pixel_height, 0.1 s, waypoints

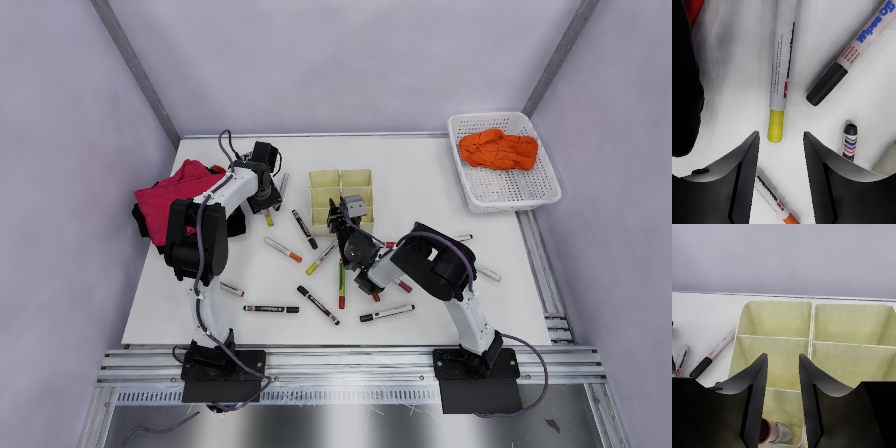R -12 823 554, -21 -15 97, 97 8 22, 24. L -220 909 591, -18 90 39, 88 -2 48, 36. Camera 970, -1 86 51, 100 2 0

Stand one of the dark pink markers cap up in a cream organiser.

R345205168485497491501 L265206063495512502499
